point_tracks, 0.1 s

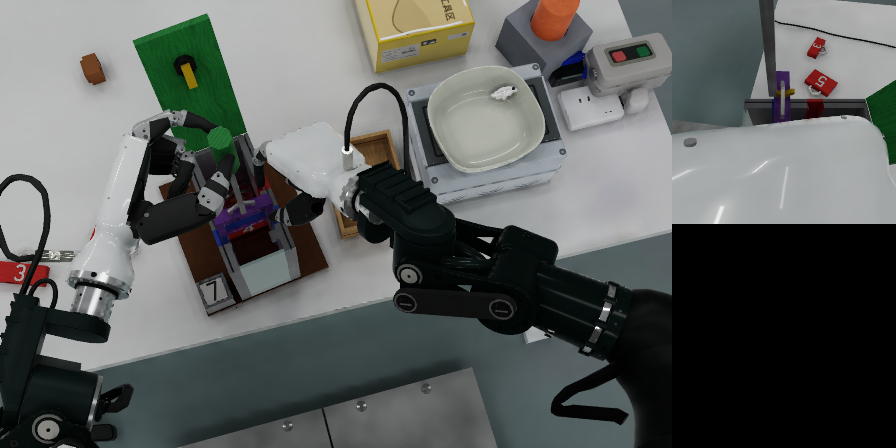R -78 -26 957, -71 45 54, -38 -89 25, 33, tips -27 122 160, -32 177 178, -33 125 126, -53 131 115, -72 137 105. L -100 -69 749, 90 -44 2, -42 -86 28, 20, tips 30 120 194, 31 178 204, 39 130 153, 60 135 147, 81 139 140. Camera 1118, 0 -29 -96
0: (342.6, 147.9, 0.892)
1: (275.4, 221.8, 0.951)
2: (258.6, 180.0, 0.964)
3: (-0.027, 0.122, 0.160)
4: (-0.032, 0.177, 0.178)
5: (-0.033, 0.125, 0.126)
6: (-0.053, 0.131, 0.115)
7: (-0.072, 0.137, 0.105)
10: (100.1, 204.4, 0.747)
11: (214.2, 126.8, 0.755)
12: (231.6, 164.4, 0.744)
13: (0.030, 0.120, 0.194)
14: (0.031, 0.178, 0.204)
15: (0.039, 0.130, 0.153)
16: (0.060, 0.135, 0.147)
17: (0.081, 0.139, 0.140)

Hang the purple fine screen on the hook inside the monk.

0: (346.1, 145.5, 0.886)
1: (279.0, 222.3, 0.944)
2: (260.2, 176.0, 0.958)
3: (-0.027, 0.123, 0.160)
10: (100.1, 204.4, 0.747)
11: (218.5, 136.1, 0.752)
12: (227.2, 155.0, 0.747)
14: (0.031, 0.177, 0.204)
